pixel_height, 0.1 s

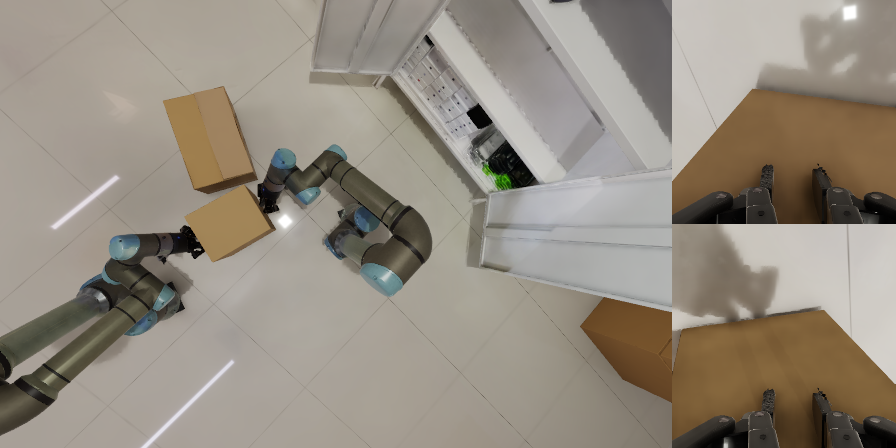R -92 1146 57, -28 83 -49, 48 -32 -82, 30. L -309 1149 -74, 56 83 1, -48 31 82, 31. Camera 1308, 18 98 -1, 98 -18 0

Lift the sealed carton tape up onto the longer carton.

R263209158505500504501 L209240157506500502499
